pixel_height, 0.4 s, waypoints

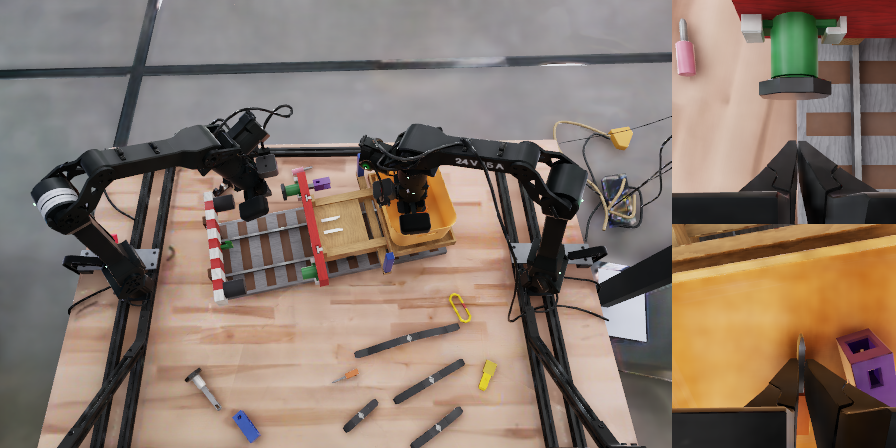R 154 910 467, 8 100 0, -5 0 100, 3. L -175 913 512, 38 92 8, 21 0 -98, 0. Camera 1017, -1 90 43, 100 1 0

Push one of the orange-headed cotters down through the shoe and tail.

R413194173500500501497 L267193104500500500500
